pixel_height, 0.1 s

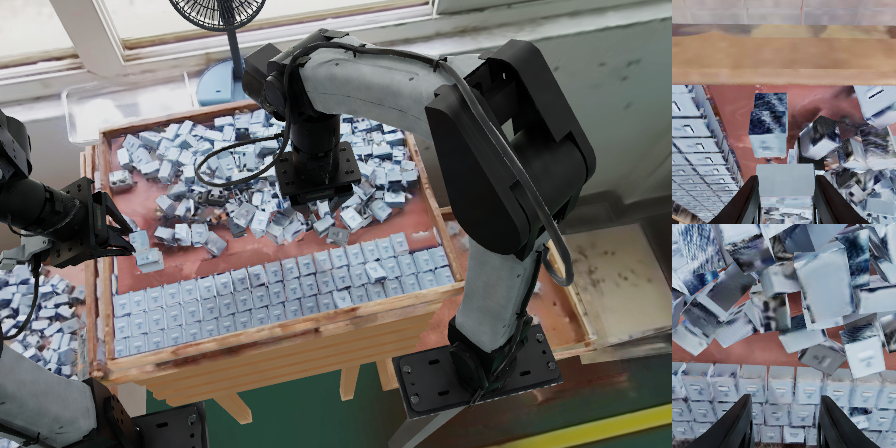R -19 654 371, 0 99 -11, 97 3 24, 34. L -282 664 323, 43 90 12, -25 -1 97, 28. Camera 737, 1 88 47, 100 -1 0

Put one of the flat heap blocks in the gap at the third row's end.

R337200088509469503499 L126248068498500497490
